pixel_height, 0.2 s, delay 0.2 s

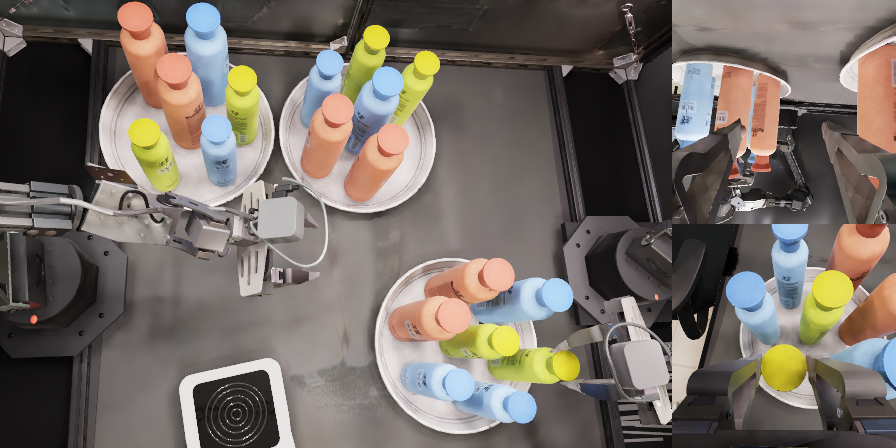R 426 655 -21, -58 80 -14, -19 4 98, 38. L 88 708 139, 86 52 -2, -2 7 100, 65. Camera 846, 17 96 24, 99 -17 0

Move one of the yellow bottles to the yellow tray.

R558362179504501498462 L312249138500500500501
